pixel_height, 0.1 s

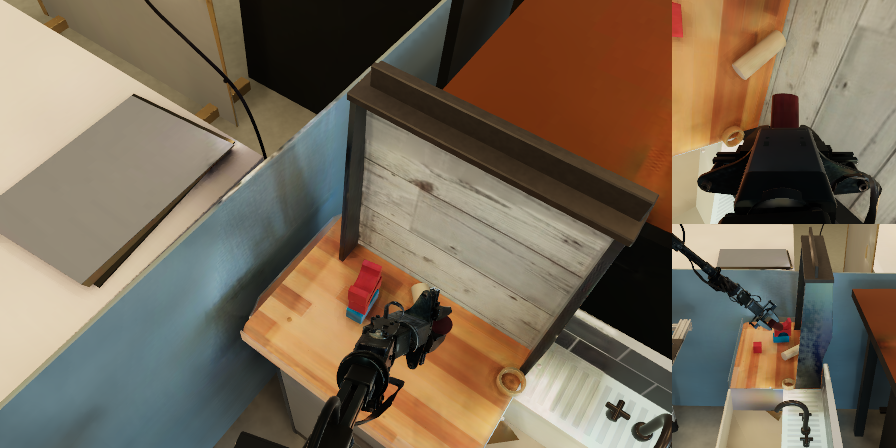R 131 690 309, 54 66 51, 18 -69 71, 27. Camera 843, 0 83 56, 100 0 0

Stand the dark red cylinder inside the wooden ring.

R455331149490501494473
